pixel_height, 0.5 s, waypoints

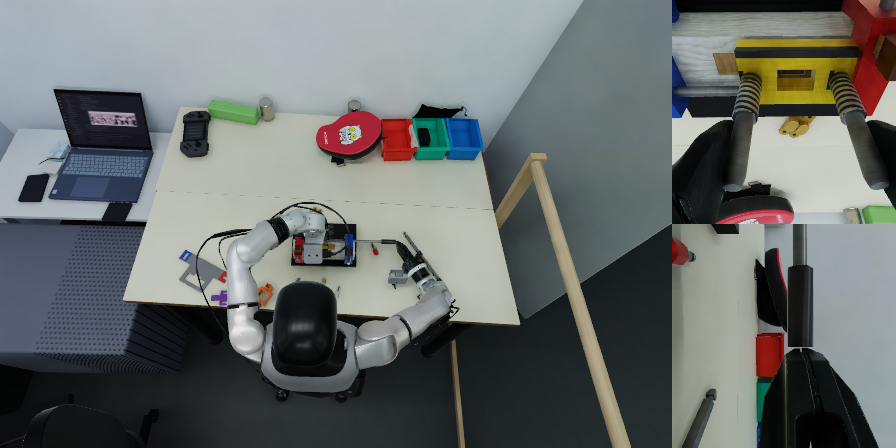R 217 1046 496, -49 0 87, 0 -100 -1, 0. L -37 990 494, 0 97 26, -100 0 1, 70. Camera 1126, 2 88 48, 100 -2 0

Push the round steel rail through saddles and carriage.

R393244080499500501500 L315236136500500500459
